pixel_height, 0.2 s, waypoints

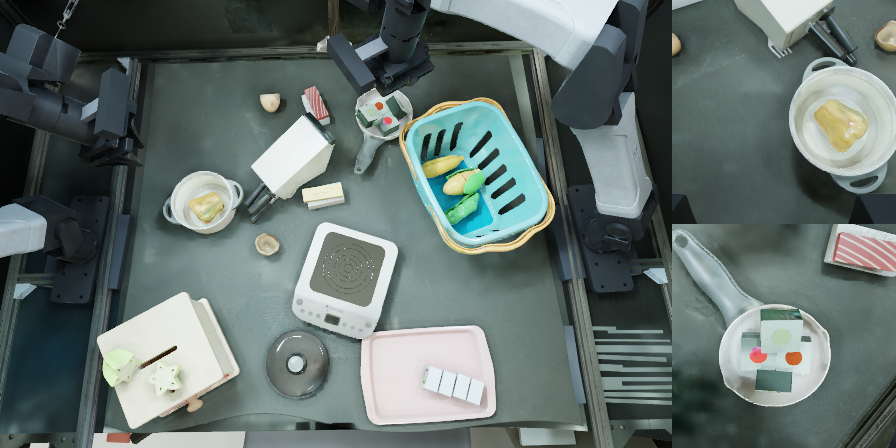R 116 631 469, -7 100 3, -53 -6 84, 46. L -352 648 317, 56 83 5, 2 4 -100, 31. Camera 768, -1 96 28, 100 1 0

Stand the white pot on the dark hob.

R406071137500500500501 L136158117496501500501
